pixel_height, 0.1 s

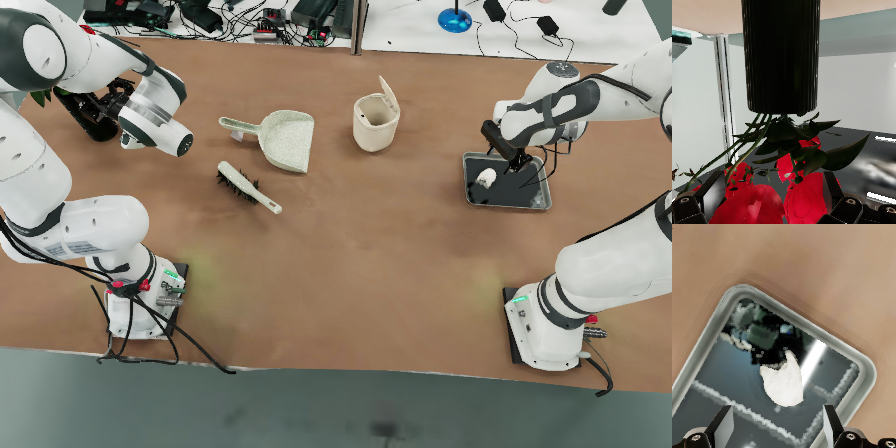R 505 940 684, -3 100 -1, -48 0 88, 76. L -679 790 812, -86 -3 51, -51 0 -86, 78. Camera 1030, 1 89 45, 100 -1 0

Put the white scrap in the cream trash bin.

R494170049499500500499 L079086233499499497500
